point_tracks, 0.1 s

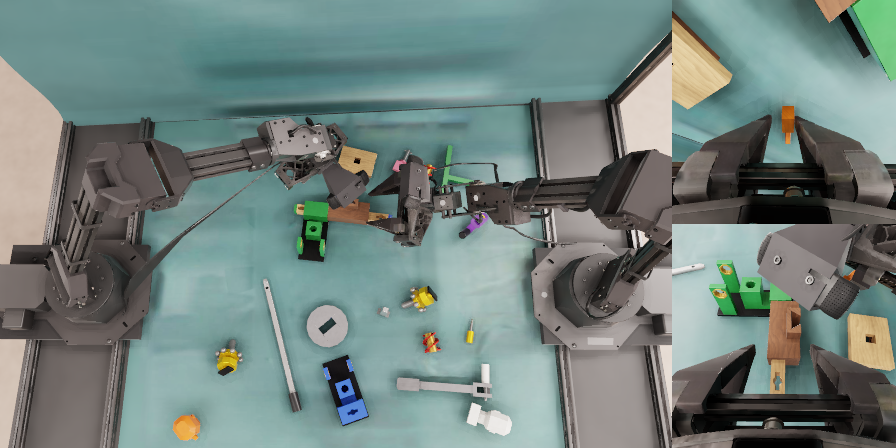R 72 -31 1020, -84 7 54, 11 -95 29, 54. L -59 -127 1101, -15 8 99, -75 64 -17, 22. Camera 1039, -1 -28 -96
0: (431.2, 202.3, 0.955)
1: (371.5, 226.3, 1.009)
2: (374.8, 190.3, 1.031)
10: (314.0, 150.7, 0.983)
11: (300.0, 169.6, 1.097)
12: (315.4, 157.0, 1.104)

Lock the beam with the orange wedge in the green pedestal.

0: (431.2, 202.2, 0.955)
1: (371.4, 226.3, 1.009)
2: (374.8, 190.1, 1.030)
10: (312.3, 152.6, 0.987)
11: (298.0, 171.2, 1.101)
12: (312.9, 158.8, 1.109)
